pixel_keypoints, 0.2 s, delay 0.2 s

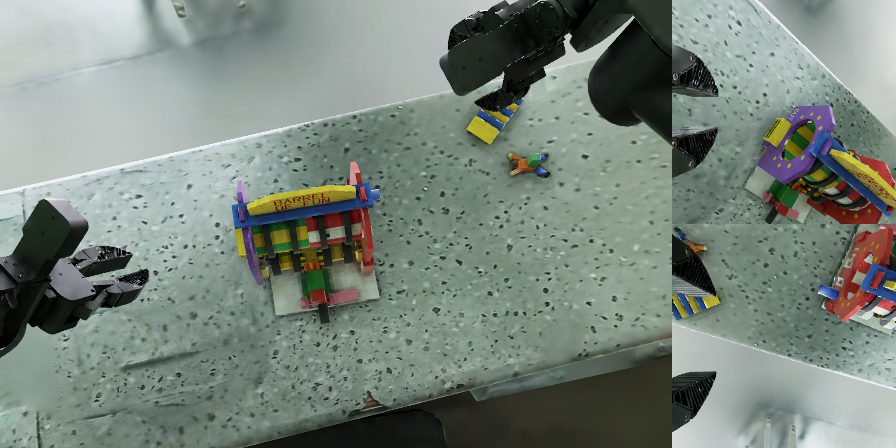R 181 -201 839, -24 6 97, -50 -86 -6, 67. L -276 61 836, 38 -12 92, 74 64 -22, 27. Camera 1018, 0 -31 -95

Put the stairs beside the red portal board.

R710190514691279513650199517 L185591498276594493257548496
